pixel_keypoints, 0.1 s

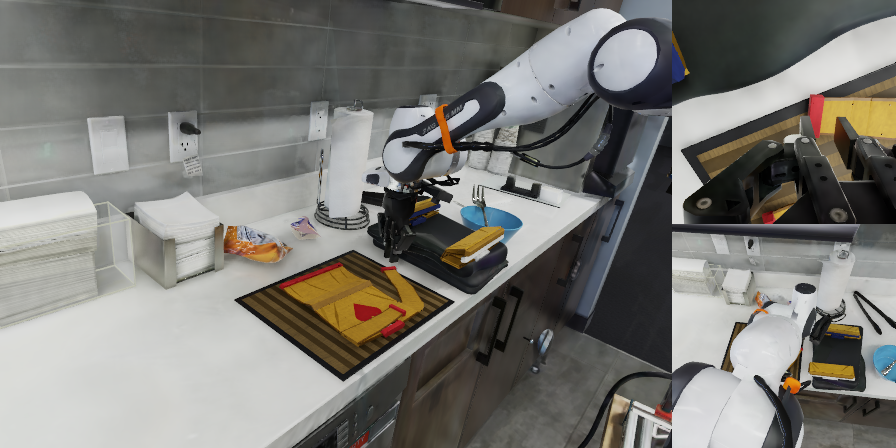R 131 73 1080, -8 92 39, 40 39 -83, 22. Camera 538, 11 -91 -41

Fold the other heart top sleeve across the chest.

R560488511550551509555562514
